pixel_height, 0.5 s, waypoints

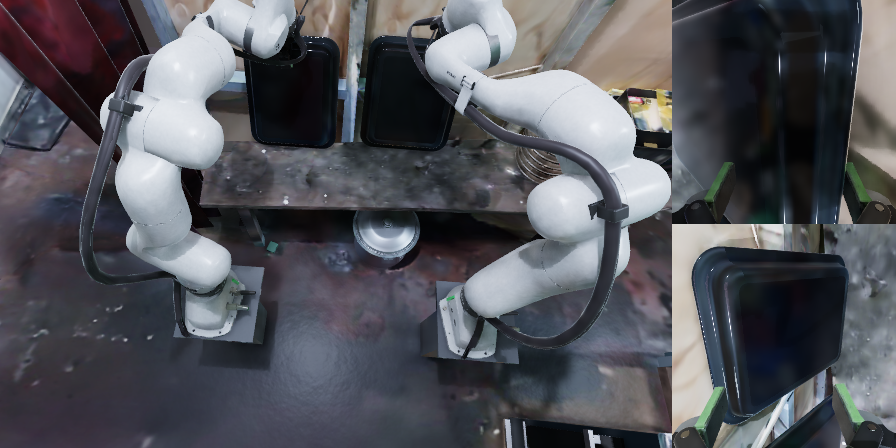R 298 797 855, 4 91 41, -7 41 -91, 86. L -128 896 990, 3 91 40, 6 -41 91, 86. Camera 1220, 2 91 41, 100 -2 0

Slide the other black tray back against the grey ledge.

R439059423 L289046344500500500500
